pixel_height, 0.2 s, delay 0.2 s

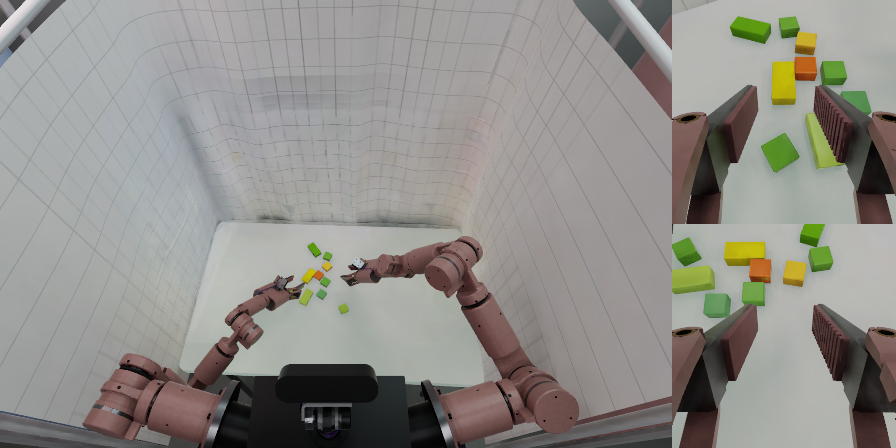R 27 1239 619, -50 79 35, 57 0 82, 40. L -157 1263 593, 44 65 62, 82 0 -57, 42. Camera 1340, -1 83 55, 100 1 0

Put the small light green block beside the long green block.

R350272106500501501501 L300283074499503501501
